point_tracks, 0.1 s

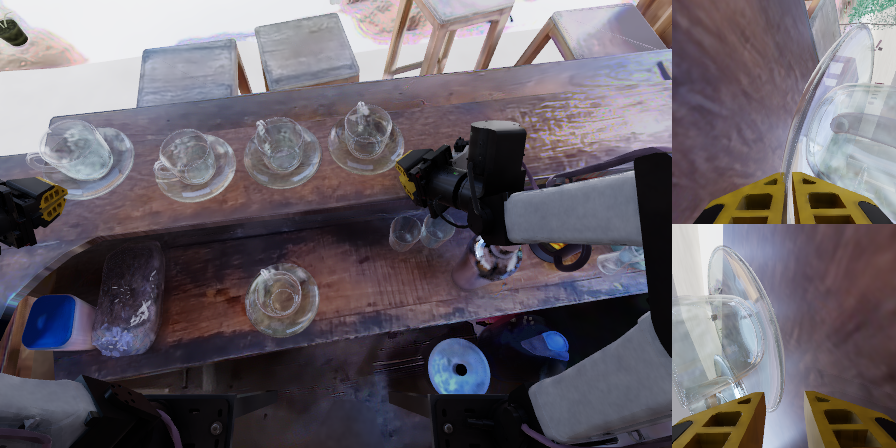R 119 -91 622, -53 -33 78, 37 74 56, 19. L -441 -49 567, 35 -44 83, 23 -82 -53, 2. Camera 708, 1 -40 -92
0: (459.2, 189.1, 0.528)
1: (401.2, 162.2, 0.611)
2: (407.1, 180.9, 0.633)
10: (-33.3, 226.4, 0.467)
11: (56.6, 186.8, 0.561)
12: (59.2, 199.0, 0.573)

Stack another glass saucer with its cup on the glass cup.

0: (453.3, 187.0, 0.535)
1: (396.7, 160.1, 0.617)
2: (402.7, 179.1, 0.640)
10: (-52.2, 208.4, 0.432)
11: (49.5, 171.6, 0.526)
12: (51.8, 183.7, 0.537)
